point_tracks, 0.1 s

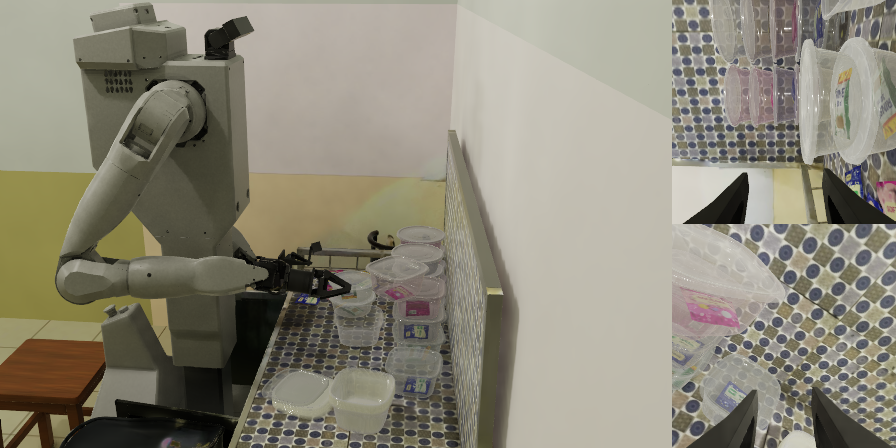R 25 160 1678, 99 15 3, 6 -18 -98, 33. L -87 146 2134, 98 7 -18, 0 94 35, 46. Camera 996, 0 -94 -34
0: (298.3, 281.2, 1.674)
1: (345.2, 289.1, 1.704)
2: (346.7, 287.2, 1.652)
10: (271.9, 267.2, 2.155)
11: (308.6, 279.6, 2.145)
12: (308.4, 260.7, 2.123)

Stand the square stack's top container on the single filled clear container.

0: (297.4, 284.1, 1.674)
1: (344.2, 289.6, 1.708)
2: (346.5, 281.8, 1.661)
10: (272.0, 267.2, 2.155)
11: (308.6, 279.7, 2.145)
12: (308.4, 260.6, 2.122)
